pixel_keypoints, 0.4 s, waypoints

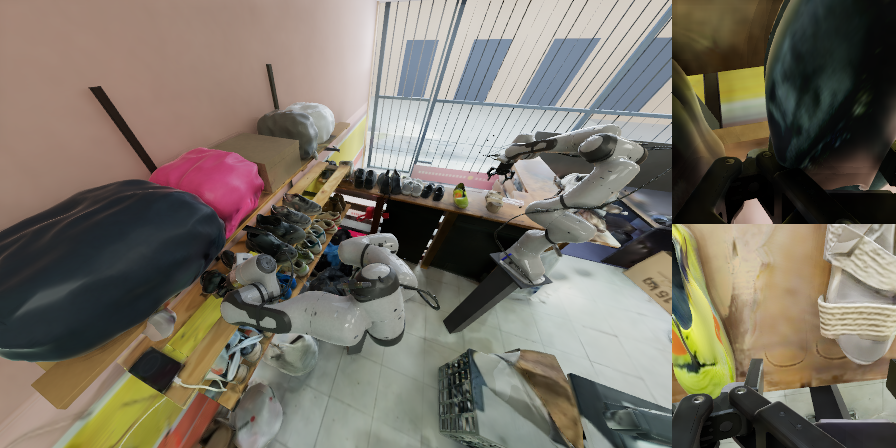R 1188 -314 1425, 0 73 69, 87 34 -36, 89. L -474 263 804, -73 40 55, -34 49 -80, 68. Camera 968, 0 -73 -69

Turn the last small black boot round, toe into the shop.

R667415500 L401583499384600519393587480
